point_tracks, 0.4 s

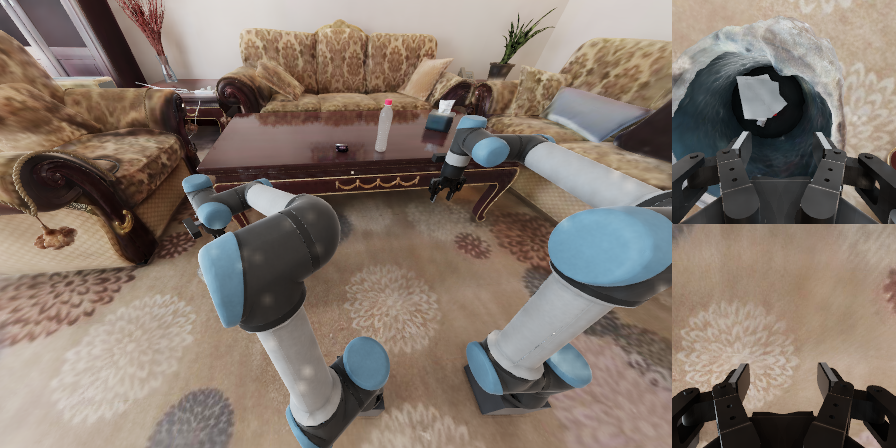R 426 -106 865, -2 74 67, 98 -11 15, 60. L -434 94 831, -5 76 65, -70 -49 52, 55. Camera 970, 2 -74 -67
0: (452.4, 171.0, 0.784)
1: (432.0, 198.8, 0.859)
2: (449.9, 197.0, 0.870)
10: (214.8, 224.9, 0.753)
11: (220.7, 243.0, 0.851)
12: (229.0, 253.6, 0.812)

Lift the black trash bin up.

0: (452.4, 170.9, 0.784)
1: (432.0, 198.7, 0.859)
2: (449.9, 197.0, 0.871)
10: (208.3, 214.2, 0.791)
11: (215.9, 232.3, 0.891)
12: (223.5, 241.8, 0.851)
